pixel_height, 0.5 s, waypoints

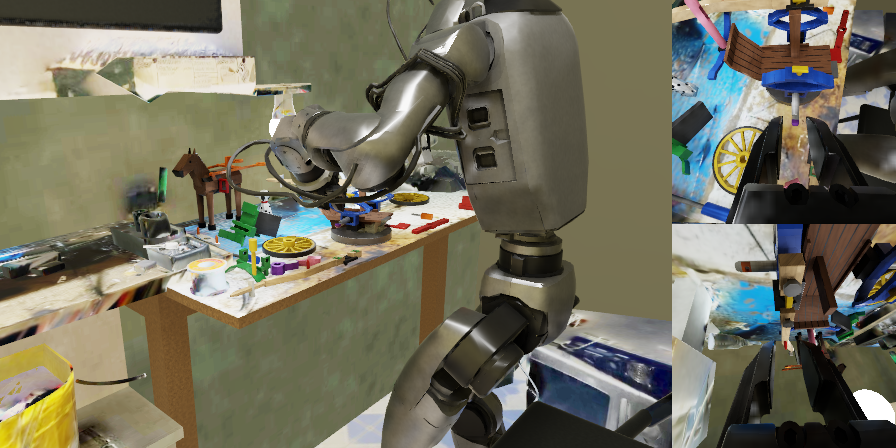R 49 181 979, -56 80 21, -45 -9 -89, 21. L -4 224 840, 32 71 63, 89 -1 -45, 22. Camera 302, 0 29 96, 100 0 0

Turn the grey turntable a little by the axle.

R363163122500500501501 L337208074501501500499
